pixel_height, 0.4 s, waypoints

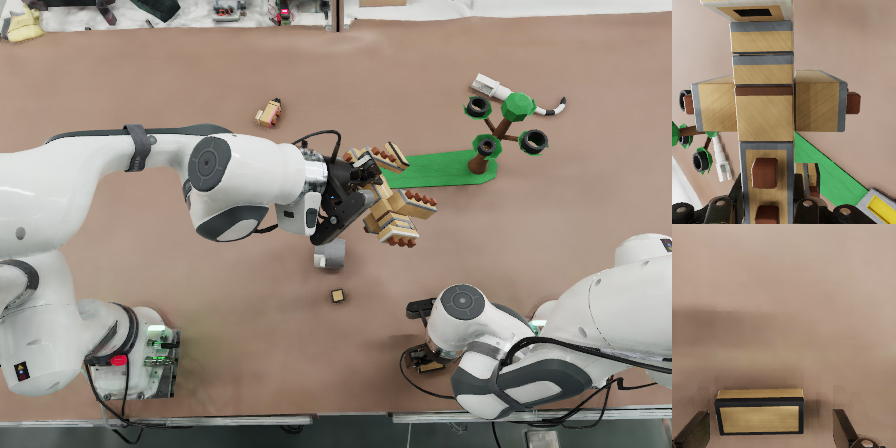R 227 1012 19, 5 96 -26, 98 0 19, 86. L 56 683 331, 59 75 29, -65 66 -39, 31. Camera 1032, -1 94 35, 100 1 0

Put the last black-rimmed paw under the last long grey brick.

R432364015501500500499 L369185349500500500469
